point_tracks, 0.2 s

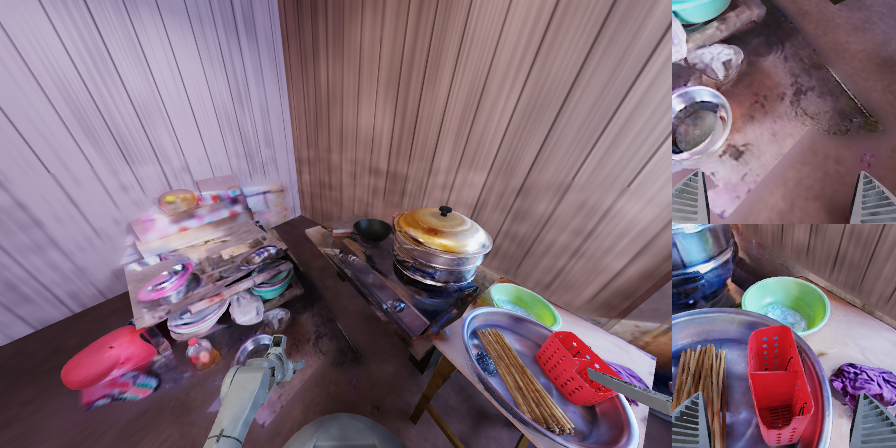R 622 330 392, 20 24 95, 97 5 -22, 119. L -195 558 755, 0 52 85, 100 0 0, 119. Base. Camera 674, -1 -87 -50
0: (740.0, 427.9, 0.278)
1: (591.6, 374.5, 0.407)
2: (680.2, 390.3, 0.377)
10: (279.7, 366.8, 0.652)
11: (304.8, 362.9, 0.755)
12: (270.2, 362.9, 0.755)
base: (0.000, 0.000, 0.000)

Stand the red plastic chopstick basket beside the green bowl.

0: (739.9, 427.8, 0.278)
1: (591.6, 374.5, 0.407)
2: (680.1, 390.3, 0.377)
10: (279.7, 366.8, 0.652)
11: (304.9, 362.9, 0.755)
12: (270.1, 362.9, 0.755)
base: (0.010, 0.002, 0.012)
